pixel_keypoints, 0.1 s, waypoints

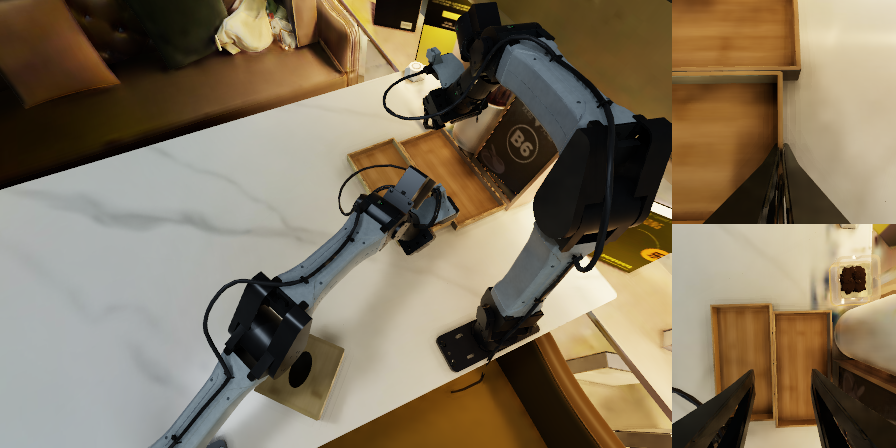R 215 -220 732, -15 13 98, 91 -36 18, 54. L 191 20 777, 54 17 83, 42 80 -43, 5. Camera 710, 0 -48 -88

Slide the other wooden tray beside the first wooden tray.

R631300500586352499618335500 L568508486592528486587518483
